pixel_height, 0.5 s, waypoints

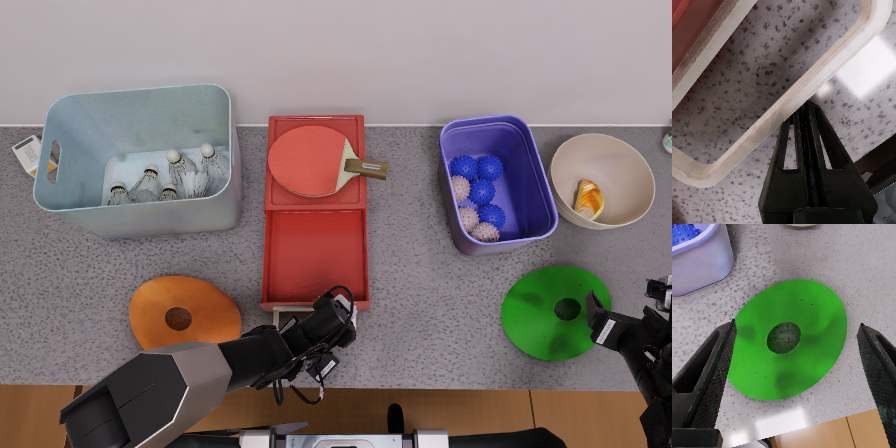R 409 664 127, 20 67 71, 96 0 -27, 74. L -37 838 93, 19 96 20, 70 1 -71, 5. Camera 873, 0 93 36, 100 0 0

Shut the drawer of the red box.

R621306210501500500501 L318289035499497500501
